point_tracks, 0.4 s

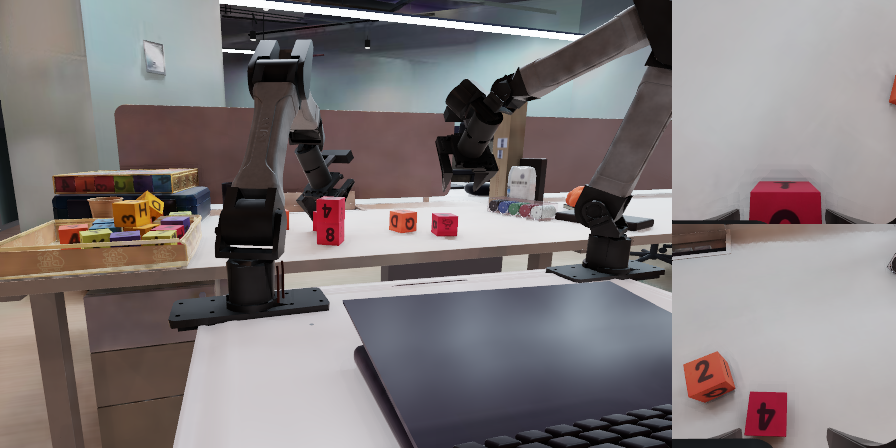R 296 -87 936, -8 49 87, 100 -1 10, 74. L -28 -10 1016, 34 74 58, 79 11 -61, 74. Camera 212, 0 -98 -19
0: (480.3, 155.0, 0.832)
1: (441.3, 187.6, 0.932)
2: (479.1, 187.3, 0.941)
10: (307.1, 183.2, 0.946)
11: (339.4, 222.1, 0.987)
12: (311.4, 218.4, 1.045)

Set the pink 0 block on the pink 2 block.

0: (478.9, 158.9, 0.835)
1: (441.1, 191.4, 0.935)
2: (479.1, 191.0, 0.943)
10: (307.4, 184.4, 0.946)
11: (339.6, 223.4, 0.988)
12: (311.5, 219.4, 1.045)
